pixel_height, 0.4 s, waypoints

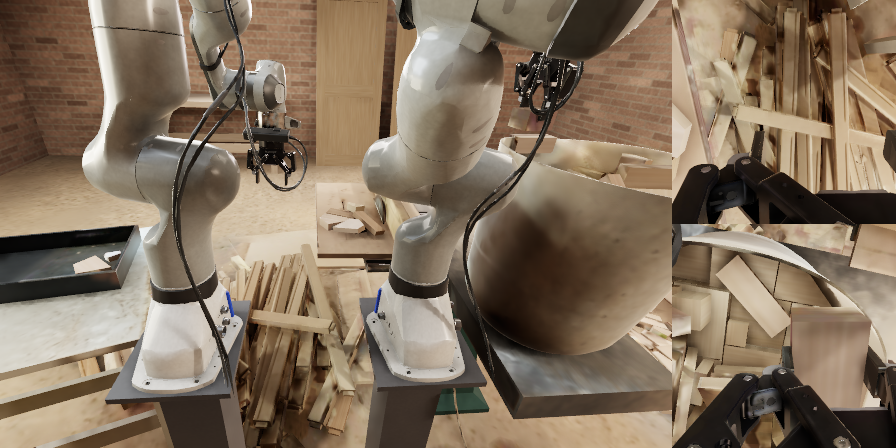R 418 106 729, 0 100 1, -27 -1 96, 51. L -187 384 987, -2 99 -11, -100 -2 7, 85. Camera 599, 2 46 89, 100 -4 0

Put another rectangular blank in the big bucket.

R554130465500502500460 L291184206498506500501
